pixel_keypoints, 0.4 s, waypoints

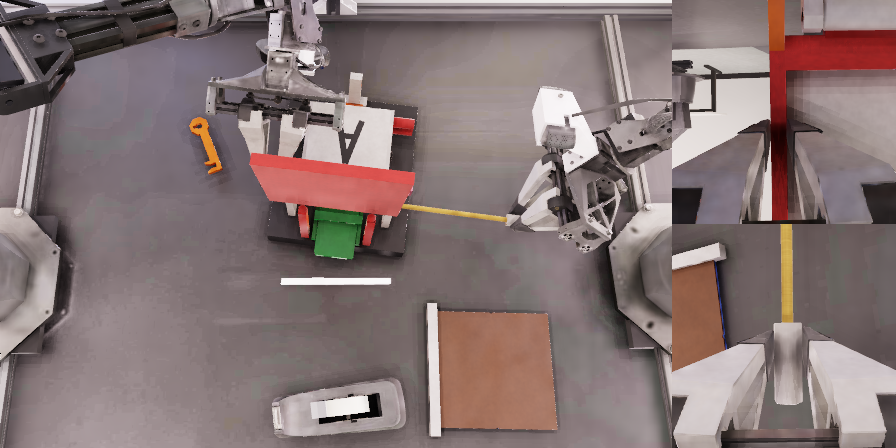R 233 -8 734, -58 47 67, 12 -76 63, 14. L -75 -53 685, -11 96 27, 99 13 -3, 8. Camera 798, 1 -30 -96

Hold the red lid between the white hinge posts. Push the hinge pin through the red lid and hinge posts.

R761414510679503515678485503 L444270500443432500426429500
